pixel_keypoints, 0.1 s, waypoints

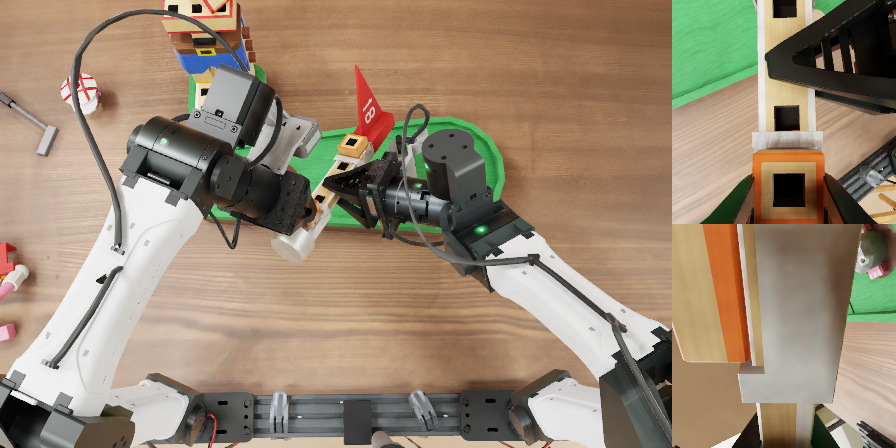R -4 -49 770, -88 -17 45, 25 65 72, 16. L -46 -18 716, 45 20 87, 83 27 -49, 31. Camera 907, -1 -28 -96

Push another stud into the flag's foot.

R580466502495439512498455496 L407440502476484506451473497
